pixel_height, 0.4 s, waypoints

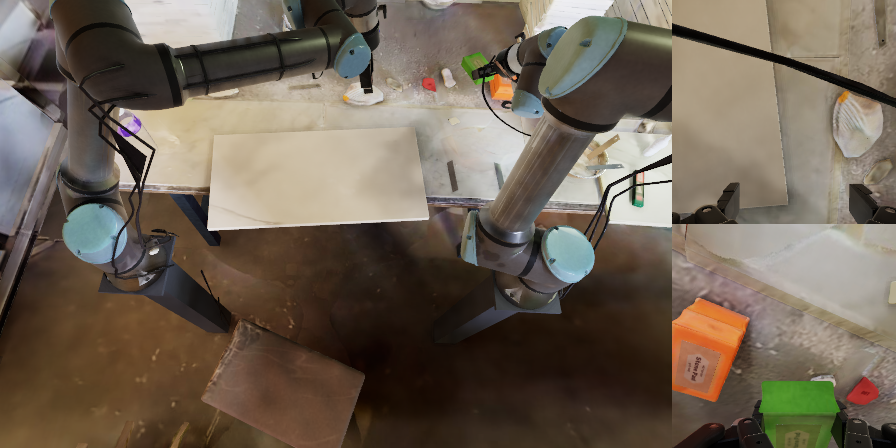R 444 918 901, -18 83 53, -93 3 -36, 54. L 91 810 772, 18 98 -1, 5 0 100, 88. Camera 1015, 1 91 41, 100 -1 0

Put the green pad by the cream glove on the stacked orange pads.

R514072093511548505460 L369079205
